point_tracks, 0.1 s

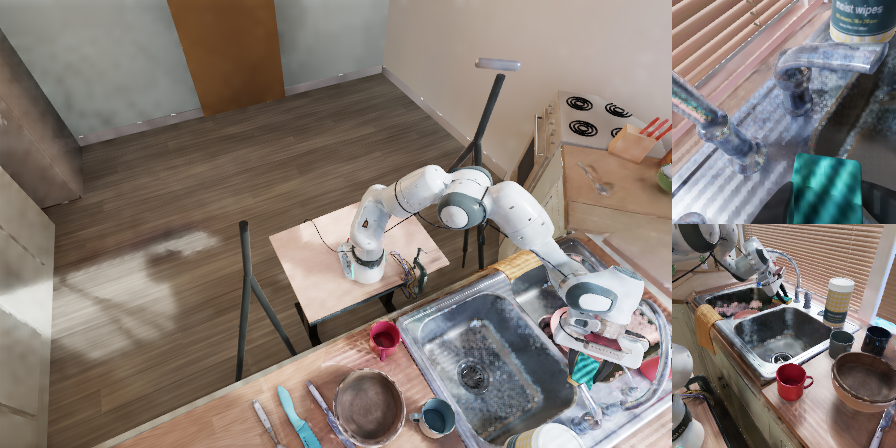R 710 438 1026, -10 93 35, -89 -24 39, 53. Camera 1124, 0 -64 -77
0: (597.2, 342.1, 0.984)
1: (597.2, 381.4, 1.012)
2: (568.0, 371.1, 1.040)

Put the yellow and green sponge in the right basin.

0: (578.2, 334.0, 0.981)
1: (578.0, 373.3, 1.009)
2: (551.0, 363.8, 1.037)
